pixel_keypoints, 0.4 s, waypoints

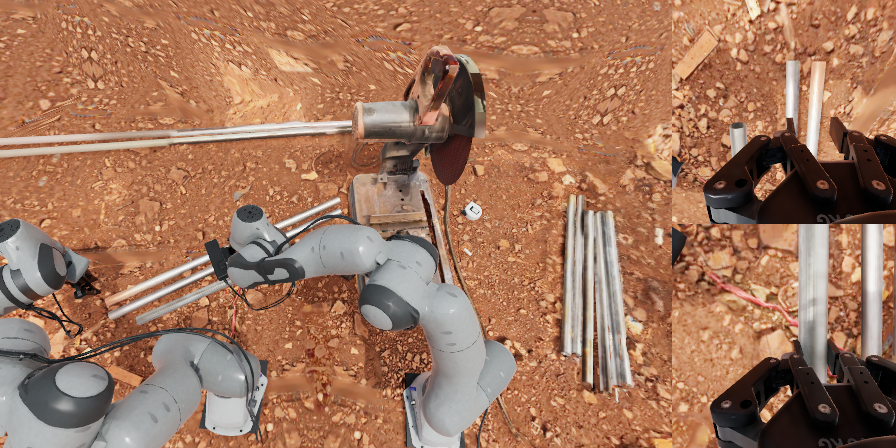R -318 171 1203, -28 58 76, -45 -78 43, 28. L -706 181 1064, -2 49 87, -48 -77 42, 41. Camera 1249, 2 -48 -87

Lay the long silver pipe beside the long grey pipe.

R380557533380587536378580526 L234570498257582496261604500
